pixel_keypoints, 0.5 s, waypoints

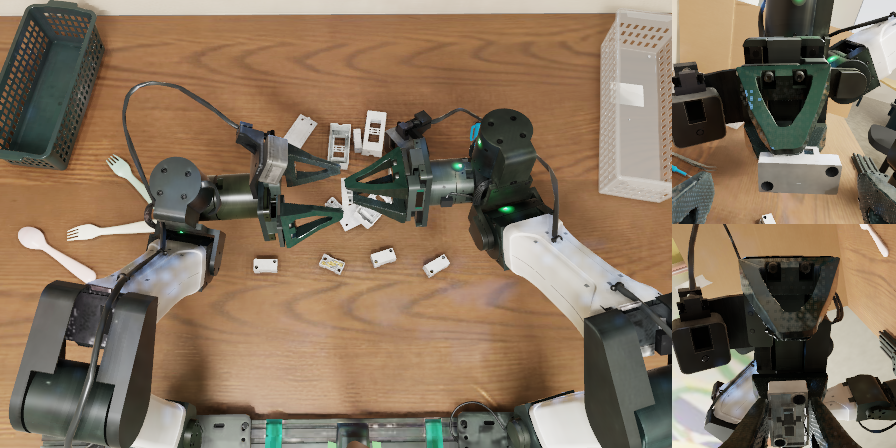R 23 -43 703, -100 8 1, 5 58 81, 20. L -4 -40 707, 100 -6 -1, 4 82 -57, 70. Camera 899, 1 -33 -94

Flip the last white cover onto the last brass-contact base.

R613437500518435504519461497 L406463496502502494499413496
